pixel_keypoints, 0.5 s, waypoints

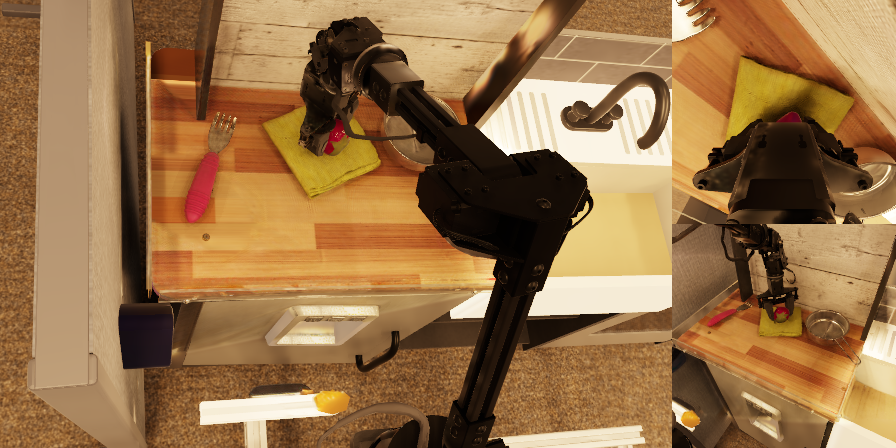R -11 -103 792, -16 43 89, 60 -67 43, 35. Camera 704, 26 -36 -90

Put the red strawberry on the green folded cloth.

R509265502471392498508337505
